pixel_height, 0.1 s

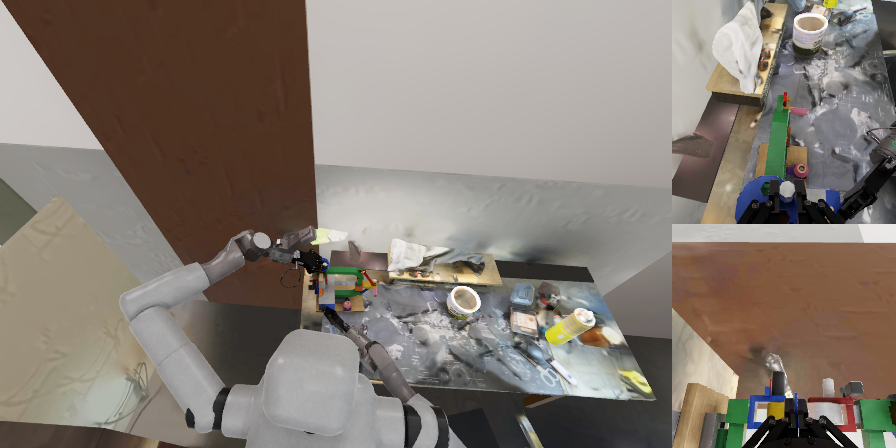R -30 1070 500, -71 3 70, -3 -100 1, 2. L -23 901 582, 81 58 9, 11 0 -99, 13. Camera 1193, 2 76 65, 100 -2 0

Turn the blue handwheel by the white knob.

R322306122500500500498 L324265292500500500497
